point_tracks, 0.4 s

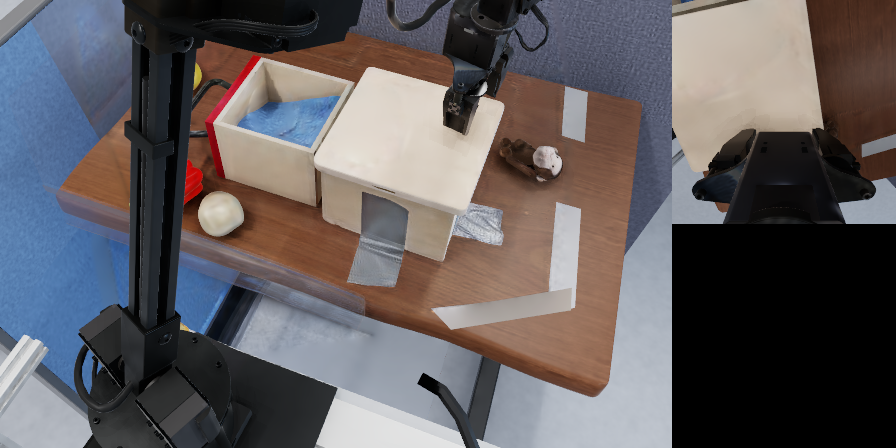R 131 -117 565, -1 55 84, 56 -69 46, 55. Camera 520, 0 -58 -81
0: (504.3, -9.3, 0.465)
1: (454.8, 125.4, 0.548)
2: (490.8, 78.4, 0.582)

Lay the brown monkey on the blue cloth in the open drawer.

0: (568.6, -23.7, 0.469)
1: (508.5, 112.2, 0.552)
2: (544.0, 67.3, 0.586)
